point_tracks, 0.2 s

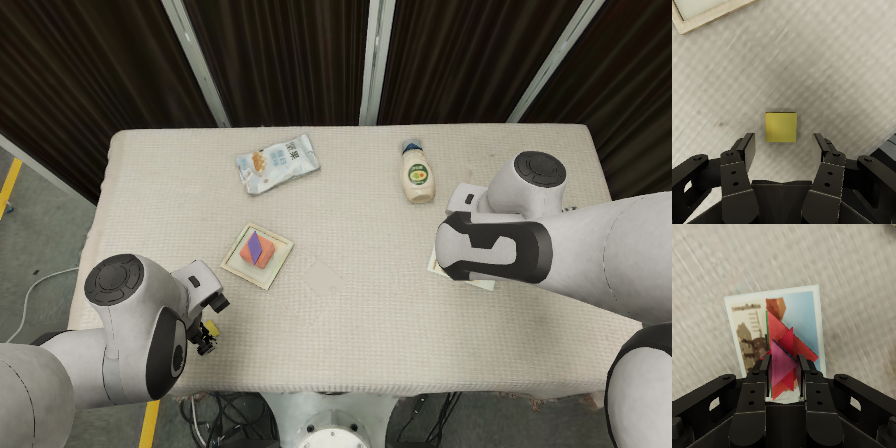R 280 60 855, 1 42 91, 48 -80 36, 22. L -260 201 783, 1 42 91, 66 68 -32, 51. Camera 850, -1 -41 -91
0: (489.1, 229.5, 0.746)
1: (466.2, 261.1, 0.847)
2: (473.4, 244.5, 0.862)
10: (177.7, 315.7, 0.674)
11: (210.7, 343.5, 0.772)
12: (190.2, 315.0, 0.795)

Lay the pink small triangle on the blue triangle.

0: (489.1, 229.6, 0.746)
1: (468.1, 256.8, 0.851)
2: (471.5, 248.9, 0.859)
10: (178.3, 316.1, 0.675)
11: (211.0, 343.6, 0.773)
12: (190.5, 315.2, 0.796)
